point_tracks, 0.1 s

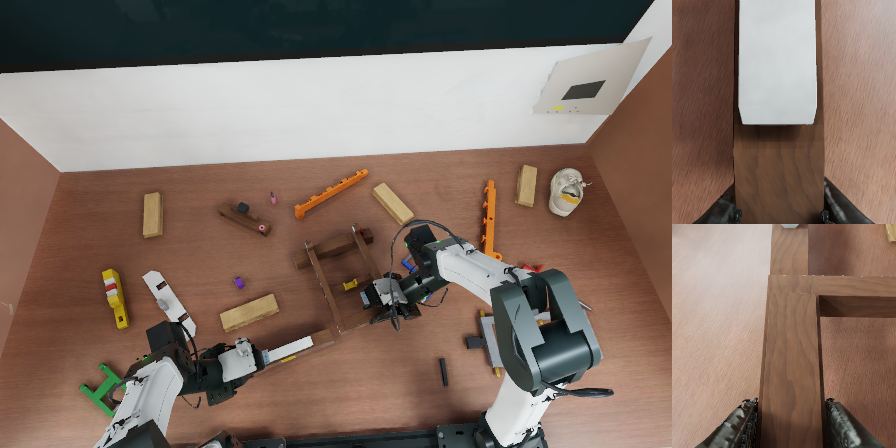R 80 198 793, -72 57 39, -37 -80 48, 28. L -194 315 776, 48 26 84, 36 82 -45, 29. Camera 865, -1 -48 -88
0: (416.3, 286.2, 0.747)
1: (376.9, 323.5, 0.782)
2: (367.9, 303.6, 0.805)
10: (202.5, 374.9, 0.675)
11: (249.2, 380.8, 0.765)
12: (243.6, 358.4, 0.787)

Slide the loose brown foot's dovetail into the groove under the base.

0: (416.3, 286.2, 0.746)
1: (374.2, 317.5, 0.789)
2: (370.5, 309.3, 0.798)
10: (206.7, 373.5, 0.677)
11: (250.6, 373.6, 0.774)
12: (248.1, 364.5, 0.783)
